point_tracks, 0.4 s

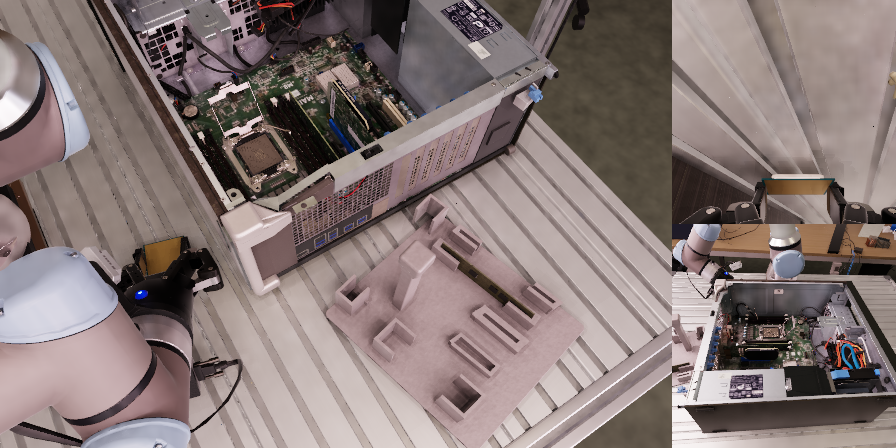R -215 37 649, -22 -44 87, -96 24 -13, 52. Camera 617, 1 -45 -89
0: (156.5, 310.0, 0.545)
1: (192.4, 246.7, 0.653)
2: (134.6, 261.1, 0.644)

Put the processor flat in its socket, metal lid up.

0: (153.1, 311.0, 0.535)
1: (174.0, 251.0, 0.642)
2: (148.1, 257.5, 0.638)
